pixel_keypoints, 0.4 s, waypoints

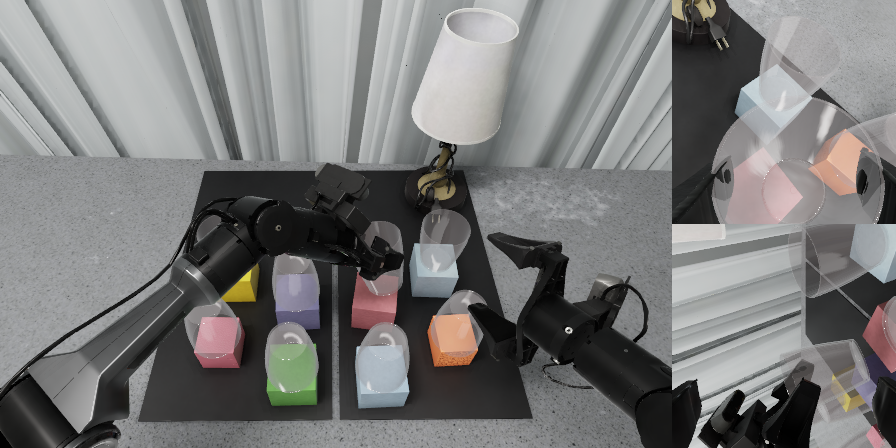R 191 65 532, -44 -44 78, -7 89 46, 99. L 56 35 622, 70 17 69, 62 34 -71, 74. Camera 699, 0 -63 -77

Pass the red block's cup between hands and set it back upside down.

R716635469627491465611628454 L445512423543500423501529424
